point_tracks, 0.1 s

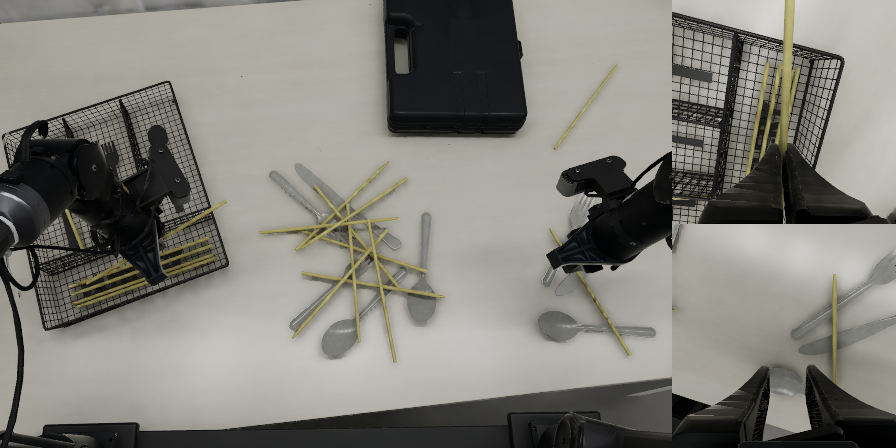R 314 45 783, -16 38 91, 92 -27 28, 25. L -237 25 787, 12 35 93, 52 78 -36, 4. Camera 849, 2 -37 -93
0: (635.6, 222.6, 0.674)
1: (564.5, 263.5, 0.776)
2: (592.9, 253.5, 0.789)
10: (111.3, 208.0, 0.676)
11: (157.5, 250.2, 0.783)
12: (150.1, 235.9, 0.792)

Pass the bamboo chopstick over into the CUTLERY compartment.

0: (650.3, 227.8, 0.673)
1: (583.9, 268.4, 0.779)
2: (613.4, 256.0, 0.789)
10: (96.6, 209.5, 0.679)
11: (136.7, 250.7, 0.788)
12: (131.7, 237.8, 0.795)
